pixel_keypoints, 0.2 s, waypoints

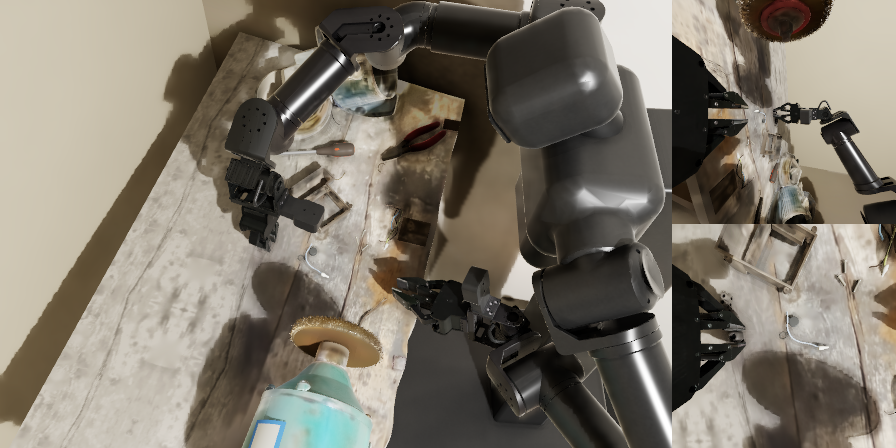R -144 36 1325, 1 55 84, -39 77 -50, 20. L 122 122 1196, -85 -29 44, 50 -73 47, 16. Camera 1149, 0 -54 -84

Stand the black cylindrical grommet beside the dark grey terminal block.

R425478502434519499429534504 L625631500570584501559611499
